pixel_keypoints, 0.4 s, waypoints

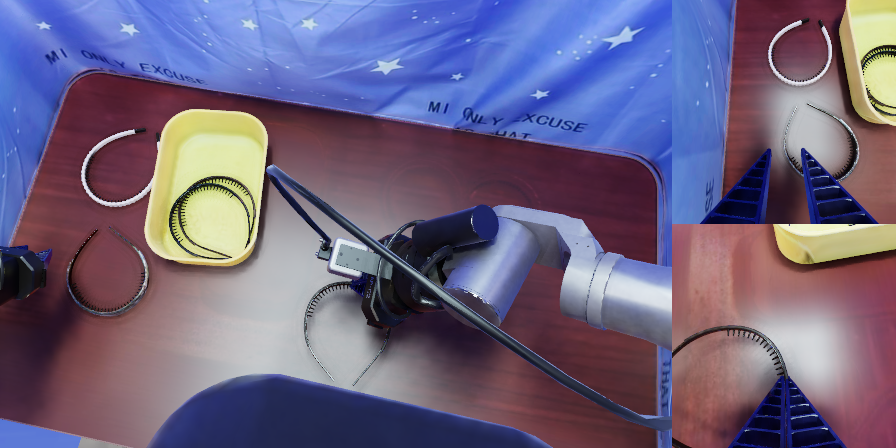R 27 86 841, -54 15 83, 23 -92 31, 4. L -403 36 788, 8 -27 96, 99 14 -4, 32. Camera 878, 0 -32 -95

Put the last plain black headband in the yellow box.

R557552477503574480505555479 L145588500222544500182536500
